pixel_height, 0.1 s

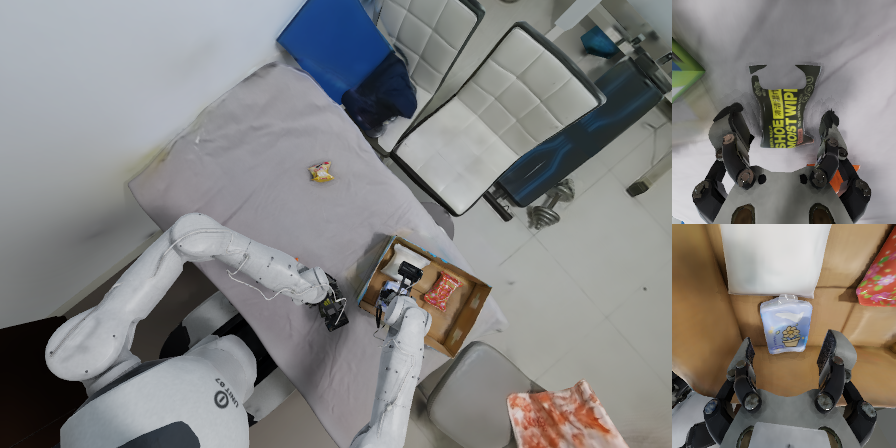R 185 1077 -149, 5 99 9, 89 0 -45, 91. L -47 1126 -158, 15 95 -27, -89 1 -45, 95. Camera 1146, -1 100 8, 100 1 0

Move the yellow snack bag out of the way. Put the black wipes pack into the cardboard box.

R401297119501500500501 L325299054500500499501
